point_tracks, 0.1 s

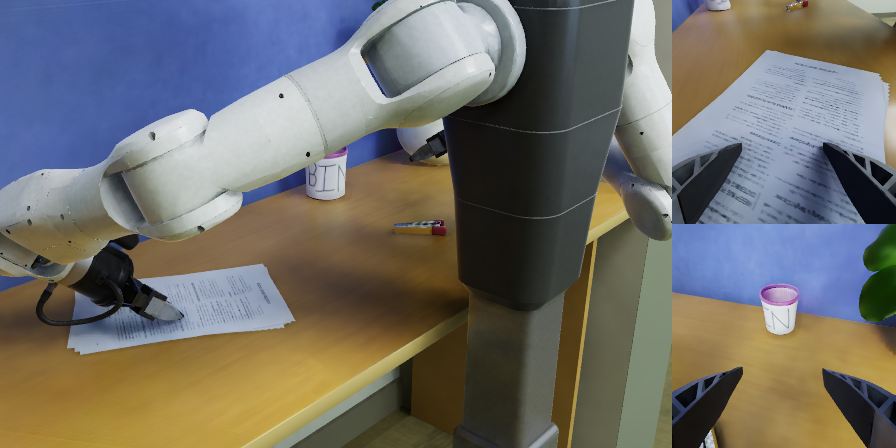R 171 -134 1523, -74 39 55, 45 -33 83, 80. L -260 120 1183, 58 43 69, 64 29 -71, 80. Camera 572, 0 -92 -38
0: (479.5, 124.2, 1.457)
1: (417.0, 160.3, 1.481)
2: (435.5, 146.8, 1.564)
10: (95.0, 273.7, 1.100)
11: (175.8, 318.1, 1.147)
12: (143.0, 293.7, 1.218)

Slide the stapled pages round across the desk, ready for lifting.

10: (82.8, 281.6, 1.078)
11: (164.8, 324.5, 1.133)
12: (127.0, 301.1, 1.199)
